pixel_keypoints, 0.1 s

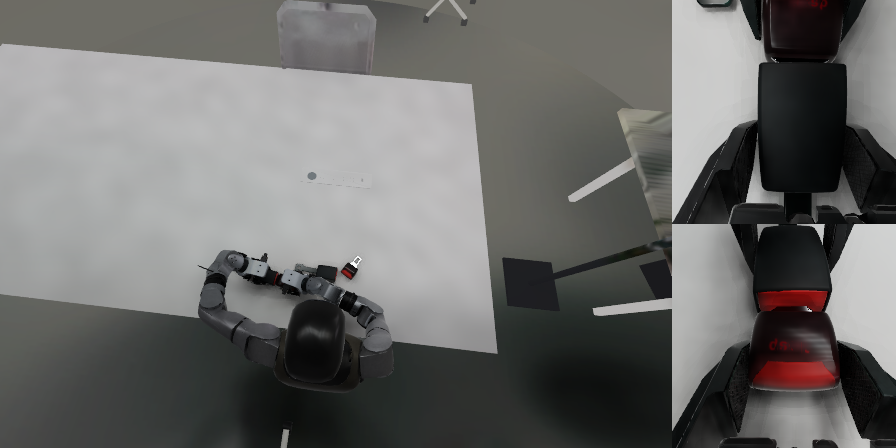R -185 207 1047, -78 0 62, 28 -89 37, 50. L -251 190 1052, 52 44 73, -25 90 -37, 49. Camera 1066, 1 -38 -93

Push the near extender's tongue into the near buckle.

R476595498451595505453583490 L407562500429596496436563501
